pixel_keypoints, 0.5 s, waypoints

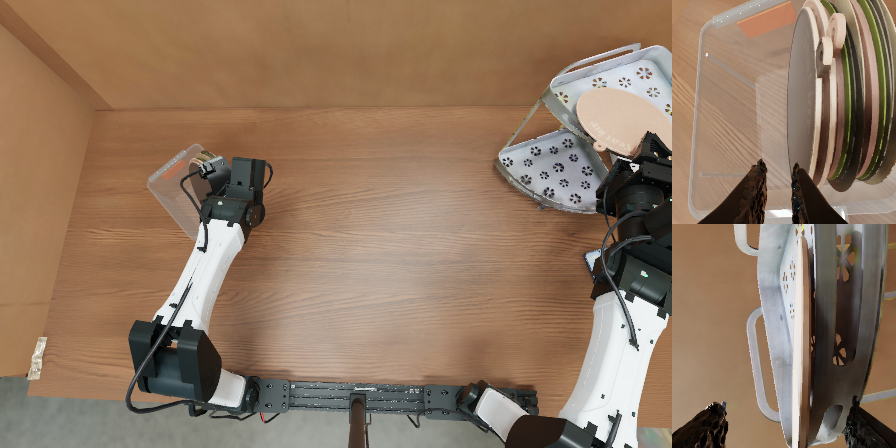R 489 -115 610, 30 -83 47, -5 48 88, 56. L -269 -55 837, -58 -18 79, 76 -45 46, 14. Camera 945, -6 -27 -96

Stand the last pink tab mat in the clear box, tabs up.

R799485508810376514777418505 L401474495385457491375464494
